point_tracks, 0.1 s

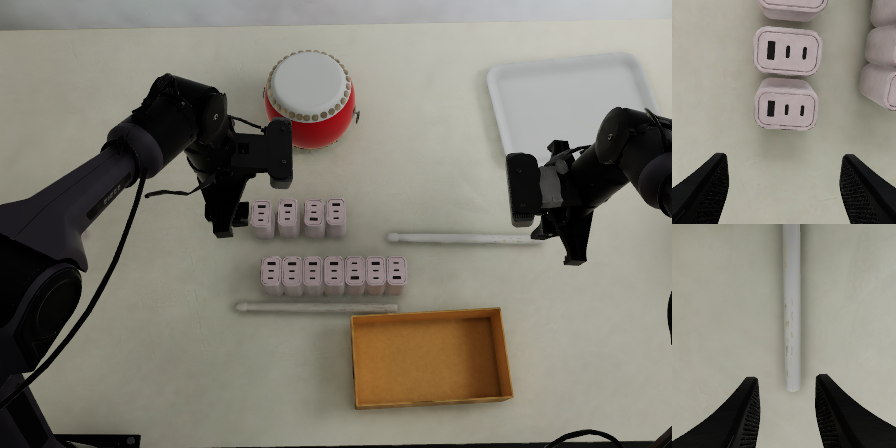R 277 -3 826, -16 37 92, 1 -93 38, 29. L -132 -36 830, 11 38 92, 5 92 -39, 61. Camera 858, -1 -38 -93
0: (586.6, 183.7, 0.716)
1: (541.6, 238.4, 0.817)
2: (537.4, 205.2, 0.835)
10: (213.6, 155.5, 0.720)
11: (239.2, 225.3, 0.815)
12: (240.0, 171.7, 0.846)

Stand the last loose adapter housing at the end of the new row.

0: (586.6, 183.6, 0.716)
1: (541.5, 238.6, 0.817)
2: (537.3, 204.7, 0.836)
10: (149.4, 156.8, 0.718)
11: (185.9, 225.6, 0.813)
12: (187.5, 170.7, 0.844)
